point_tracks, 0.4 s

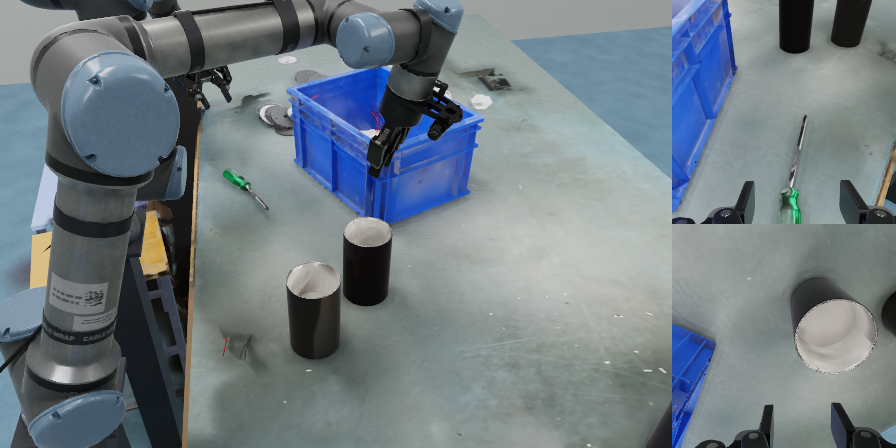R 82 -108 1066, -23 69 69, -51 51 -69, 42. L -291 -301 1414, 51 86 -7, -75 40 -53, 60. Camera 839, 0 -79 -61
0: (400.3, 112.7, 0.984)
1: (387.7, 158.4, 1.088)
2: (372.3, 173.3, 1.045)
10: (194.1, 60.8, 1.422)
11: (203.7, 106.5, 1.393)
12: (231.7, 97.2, 1.435)

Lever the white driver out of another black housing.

0: (400.4, 107.7, 0.977)
1: (387.9, 154.0, 1.081)
2: (372.5, 168.9, 1.039)
10: (194.1, 60.8, 1.422)
11: (203.7, 106.5, 1.393)
12: (231.7, 97.1, 1.435)
